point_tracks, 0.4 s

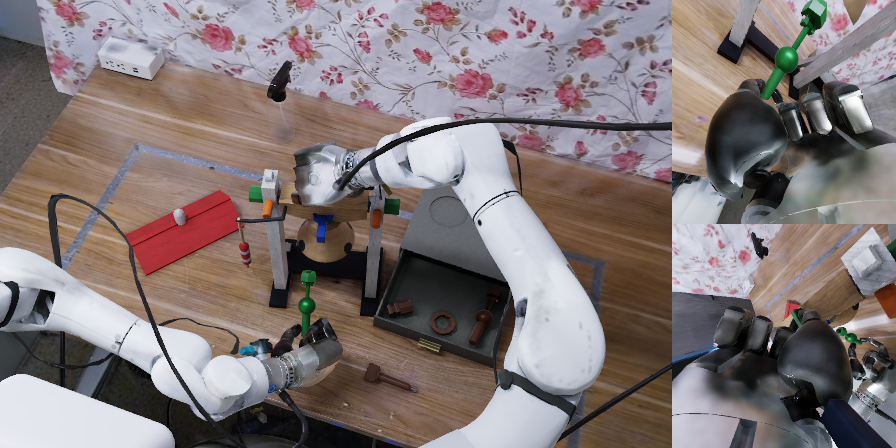R -21 -54 1229, 6 9 99, 99 9 -6, 6, tips 5 -163 233, 5 -177 235, 9 -149 145, 31 -152 138, 49 -153 126. L -56 193 1376, -13 -51 85, 99 3 16, 13, tips -30 160 222, -29 183 221, -17 159 128, 3 162 122, 21 171 111. Camera 1311, 0 -56 -83
0: (317.5, 180.2, 1.110)
1: (315.6, 190.3, 1.230)
2: (331.3, 191.7, 1.228)
3: (0.005, -0.163, 0.233)
4: (0.005, -0.177, 0.235)
5: (0.009, -0.149, 0.145)
6: (0.031, -0.152, 0.138)
7: (0.049, -0.153, 0.126)
10: (312.0, 373.3, 1.274)
11: (314.4, 329.2, 1.379)
12: (296.5, 329.0, 1.373)
13: (-0.030, 0.160, 0.222)
14: (-0.029, 0.183, 0.221)
15: (-0.017, 0.159, 0.128)
16: (0.003, 0.162, 0.122)
17: (0.021, 0.171, 0.111)

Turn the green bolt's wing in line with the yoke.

0: (317.5, 180.4, 1.110)
1: (317.4, 190.5, 1.230)
2: (329.5, 191.5, 1.228)
10: (327.0, 379.0, 1.271)
11: (325.7, 333.5, 1.374)
12: (312.8, 333.8, 1.371)
13: (-0.030, 0.159, 0.223)
